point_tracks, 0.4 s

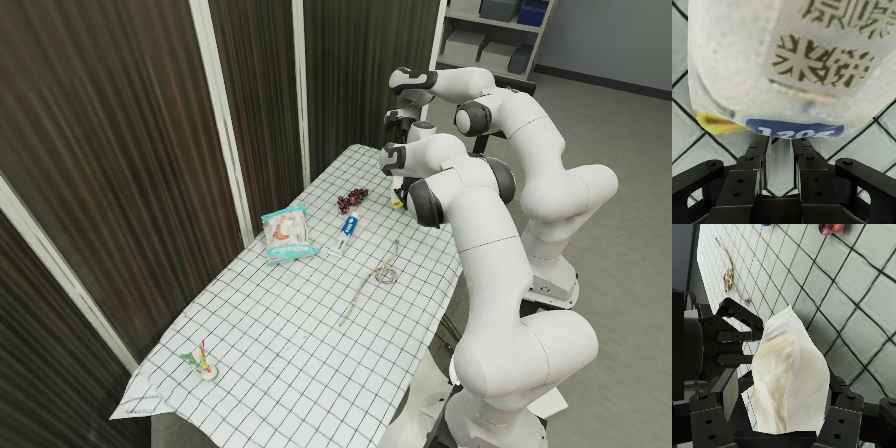R 261 -242 1498, -9 96 -28, -9 27 96, 54. L 266 -71 1446, -1 71 70, 97 -18 19, 15. Camera 989, 0 -71 -70
0: (406.5, 131.4, 1.531)
1: (407.8, 155.6, 1.462)
2: (402.7, 163.9, 1.534)
10: (414.1, 178.5, 1.361)
11: (413.7, 203.8, 1.449)
12: (404.8, 205.4, 1.442)

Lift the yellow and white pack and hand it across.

0: (406.4, 133.1, 1.529)
1: (407.6, 157.3, 1.460)
2: (402.5, 165.6, 1.531)
10: (414.1, 178.5, 1.361)
11: (413.7, 203.9, 1.449)
12: (404.8, 205.4, 1.442)
